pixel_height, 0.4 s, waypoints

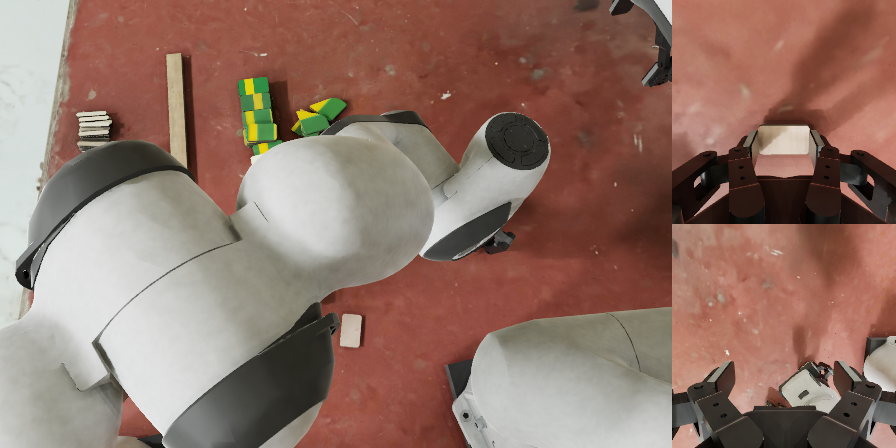R 324 609 401, 1 100 -2, 23 -2 -97, 85. L 185 941 288, -1 100 0, 81 0 -58, 44. Camera 966, 0 95 31, 100 0 0

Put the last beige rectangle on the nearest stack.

R637043357499500500500 L420244074500476500460
